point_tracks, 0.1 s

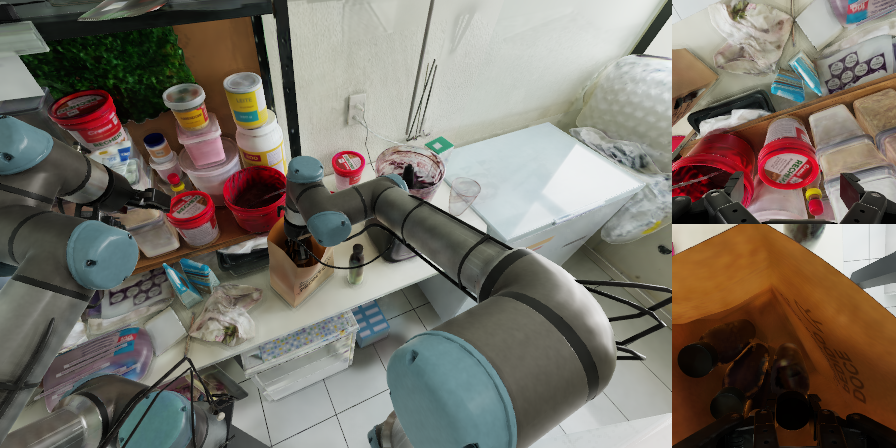R -114 93 859, -17 67 72, 30 73 -61, 31. L -416 -33 677, -2 21 98, -100 1 -3, 87. Camera 907, 0 -65 -76
0: (298.6, 229.1, 0.772)
1: (293.3, 250.2, 0.874)
2: (297.3, 264.8, 0.843)
10: (109.5, 192.2, 0.560)
11: (122.7, 209.3, 0.676)
12: (172.2, 208.7, 0.679)

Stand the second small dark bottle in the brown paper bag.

0: (298.7, 229.9, 0.777)
1: (294.6, 255.2, 0.869)
2: (296.2, 261.0, 0.857)
